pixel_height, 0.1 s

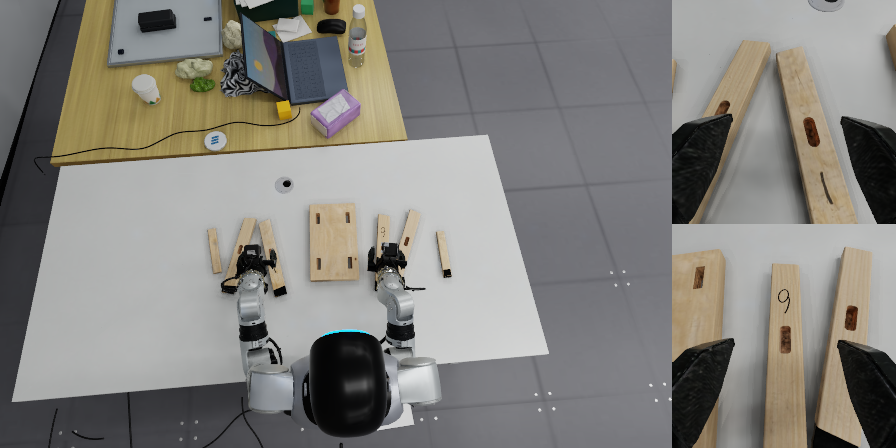R 130 1053 366, 6 60 80, 99 4 -10, 64. L -217 1054 362, -5 60 80, 100 0 6, 67. Camera 1132, -1 92 39, 100 1 0

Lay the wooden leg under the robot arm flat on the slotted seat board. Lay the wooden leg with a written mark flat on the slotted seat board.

R385252074496500499499 L258255073497499500499
